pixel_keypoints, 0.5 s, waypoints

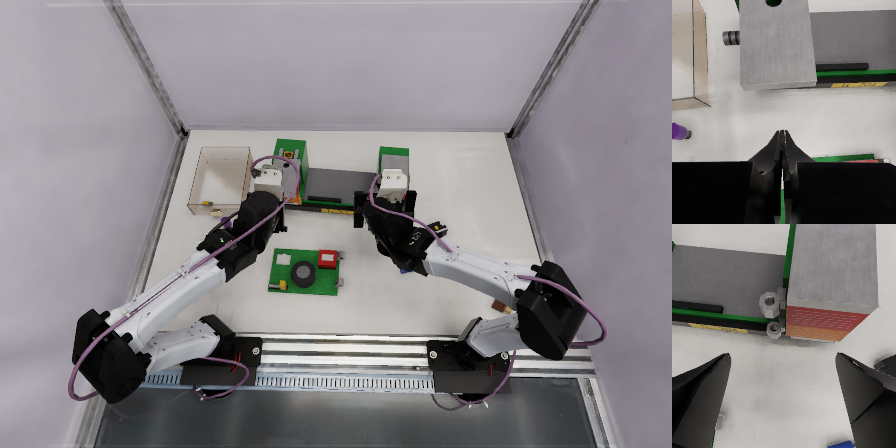R 113 -42 924, 0 -61 80, 100 -2 -1, 89. L -142 -40 892, 12 -56 82, 99 11 -7, 0. Camera 956, -1 -50 -87

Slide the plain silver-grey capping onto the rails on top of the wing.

R550520501521476502567475501 L432520543448475533440474533
